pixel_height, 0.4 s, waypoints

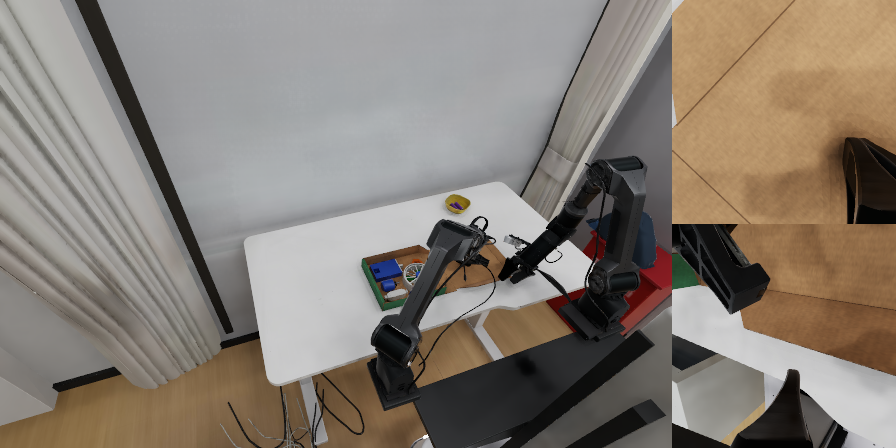R 565 914 701, -54 82 -22, 78 58 25, 71. L 449 946 794, 17 92 34, 88 1 -47, 0. Camera 961, 0 69 73, 100 1 0

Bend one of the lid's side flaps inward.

R509278047501500501499 L462265008498500502500
